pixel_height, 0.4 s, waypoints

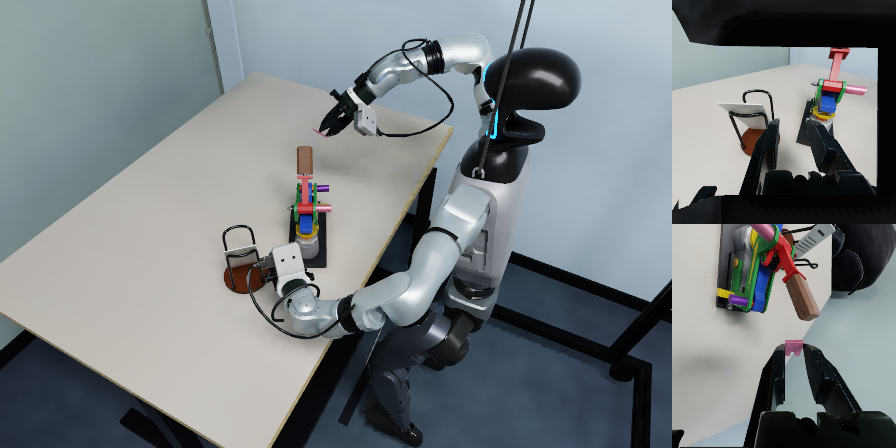R -17 586 840, -70 68 -20, -62 -72 -31, 19. L -106 700 580, -33 16 93, 94 0 34, 32. Camera 843, 0 73 69, 100 -1 0

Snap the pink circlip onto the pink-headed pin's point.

R316135285460538512481 L281254142500500500502
